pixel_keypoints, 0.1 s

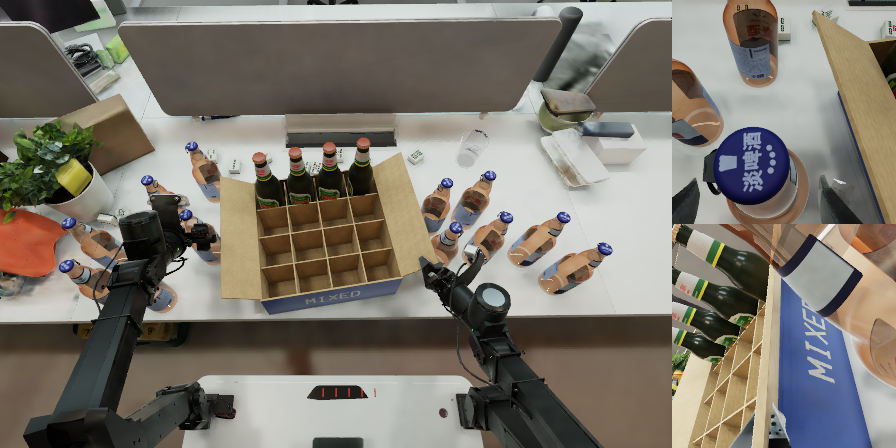R 200 86 801, -49 -61 62, 57 32 76, 4. L -339 9 807, 1 -34 94, 100 0 -1, 61. Camera 896, 0 -48 -87

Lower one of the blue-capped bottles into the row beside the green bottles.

R624614500586554503588557497 L335529526373498522341498520
